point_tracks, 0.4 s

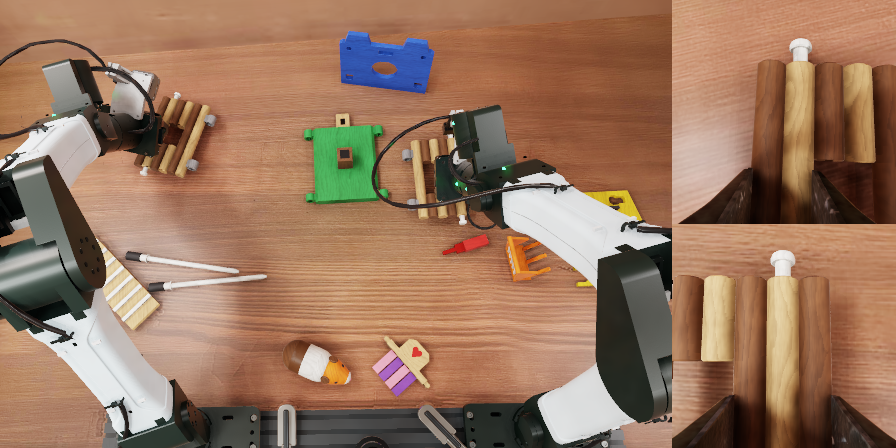R 201 -85 811, 2 -19 98, 100 -6 -3, 46. L -318 -170 862, 17 -25 95, 97 23 -11, 31. Camera 786, -4 -33 -94
0: (476.6, 180.1, 0.693)
1: (437.3, 173.6, 0.812)
2: (477.6, 171.0, 0.810)
10: (114.2, 132.5, 0.748)
11: (168.8, 130.6, 0.859)
12: (142.0, 124.4, 0.865)

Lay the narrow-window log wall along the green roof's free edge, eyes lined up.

0: (479.1, 176.6, 0.701)
1: (452.5, 170.7, 0.820)
2: (464.8, 169.6, 0.819)
10: (128.6, 139.7, 0.741)
11: (173.0, 135.6, 0.855)
12: (162.3, 133.5, 0.857)
